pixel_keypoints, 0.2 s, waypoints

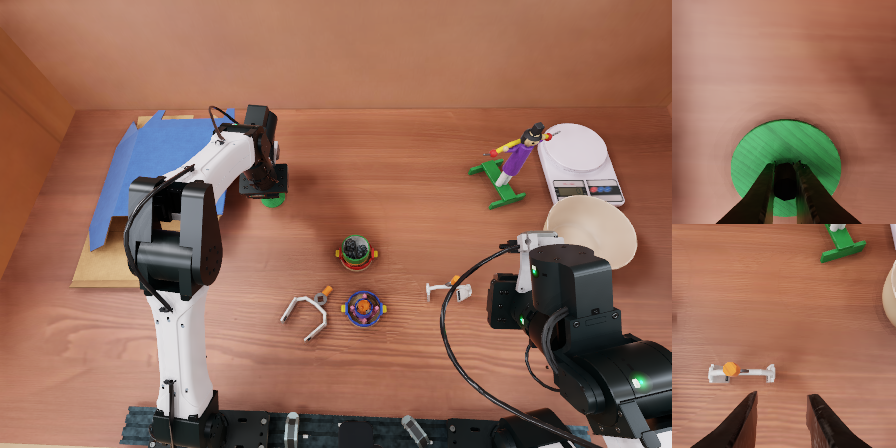R 259 87 555, 8 -22 97, 100 1 -8, 28. L -151 -71 860, 4 29 96, 100 -4 -2, 12. Camera 752, -4 -44 -90

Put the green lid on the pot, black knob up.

R707644490653585490682585493 L423411477440442482432443481
